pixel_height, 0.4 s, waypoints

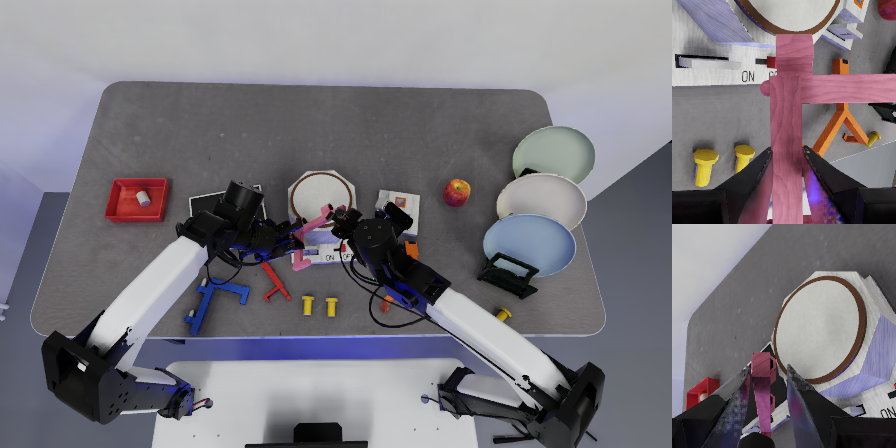R 38 701 335, -37 50 78, 67 73 -15, 22. L -56 764 289, 63 77 13, 75 -64 14, 18. Camera 942, 3 91 41, 100 -3 0

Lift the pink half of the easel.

R342214245501499501499 L297248178500500500482
